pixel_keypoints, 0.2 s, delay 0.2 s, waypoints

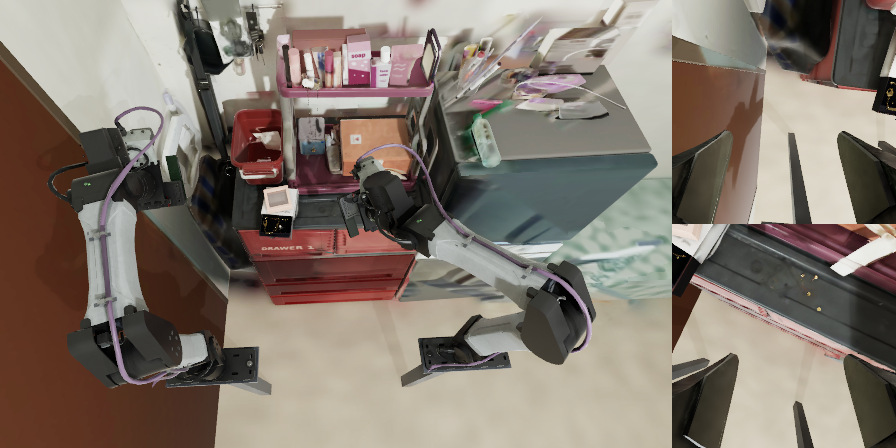R 67 -30 882, -36 -31 88, 88 -41 22, 87. L -384 -58 807, -10 -18 98, 99 -12 8, 86. Camera 923, 1 -47 -88

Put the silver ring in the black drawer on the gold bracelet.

done
